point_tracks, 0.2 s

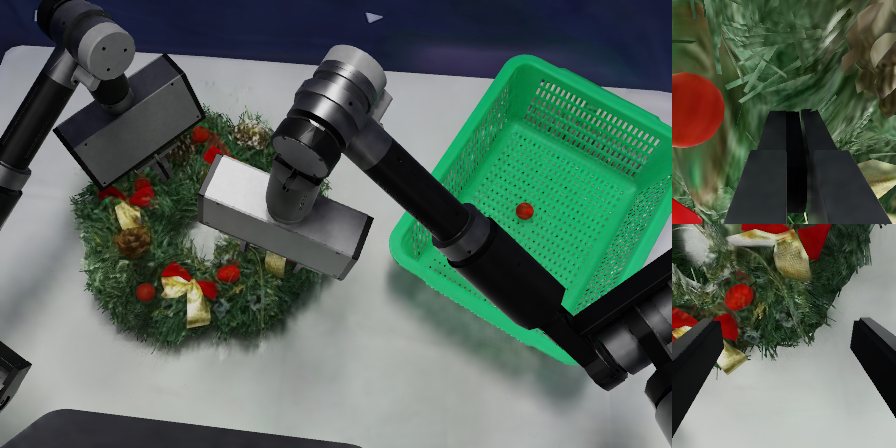R -69 32 855, -16 30 94, 92 38 4, 52. L -215 -58 1014, 16 49 86, 77 -60 20, 0. Camera 974, 0 -38 -92
0: (282.7, 219.9, 0.743)
1: (240.8, 241.1, 0.854)
2: (302.6, 266.5, 0.857)
10: (132.8, 123.2, 0.911)
11: (174.8, 174.5, 1.016)
12: (162.1, 183.7, 1.012)

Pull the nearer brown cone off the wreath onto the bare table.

0: (288.4, 201.4, 0.739)
1: (244.3, 230.9, 0.849)
2: (310.3, 246.9, 0.855)
10: (132.7, 124.6, 0.912)
11: (174.2, 176.3, 1.017)
12: (161.5, 185.4, 1.013)
